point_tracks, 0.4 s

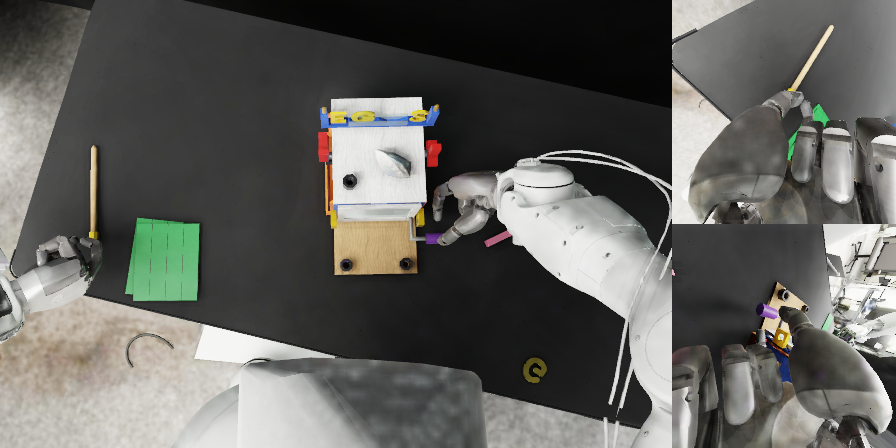R 186 8 955, -31 62 72, 0 76 -65, 39, tips -49 -71 199, -46 -119 199, -24 -78 96, -5 -82 91, 16 -87 80. L -445 30 964, -5 -70 71, 100 -6 1, 4, tips -39 88 190, -40 98 190, -25 77 99, -5 79 94, 14 83 85. Camera 1012, 0 -15 -99
0: (477.8, 181.7, 0.869)
1: (441.2, 215.7, 0.974)
2: (445.6, 241.8, 0.936)
3: (-0.049, -0.071, 0.199)
4: (-0.046, -0.119, 0.199)
5: (-0.024, -0.078, 0.096)
6: (-0.005, -0.082, 0.091)
7: (0.016, -0.087, 0.080)
10: (59.3, 296.0, 0.878)
11: (87.4, 240.9, 0.964)
12: (73.8, 241.7, 0.964)
13: (-0.039, 0.088, 0.190)
14: (-0.040, 0.098, 0.190)
15: (-0.025, 0.077, 0.099)
16: (-0.005, 0.079, 0.094)
17: (0.014, 0.083, 0.085)

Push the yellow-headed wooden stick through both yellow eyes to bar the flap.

0: (495.5, 194.6, 0.848)
1: (446.3, 210.3, 0.958)
2: (446.4, 241.9, 0.927)
3: (-0.049, -0.072, 0.199)
10: (59.4, 296.0, 0.878)
11: (87.5, 241.0, 0.964)
12: (73.8, 241.8, 0.964)
13: (-0.039, 0.088, 0.191)
